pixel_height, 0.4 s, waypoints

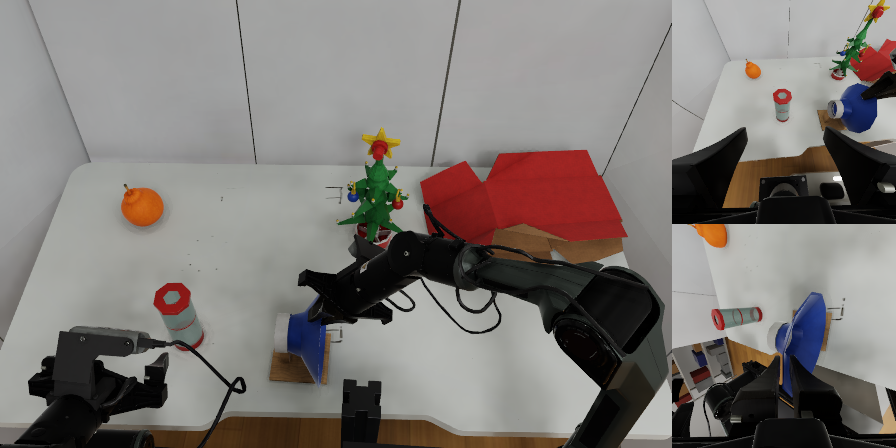R -26 820 461, -60 80 4, 79 61 -6, 12. L -280 726 341, 8 59 81, 99 0 -10, 100. Camera 980, 0 79 62, 100 0 0

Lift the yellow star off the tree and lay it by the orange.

R320315162499499499523 L123359254
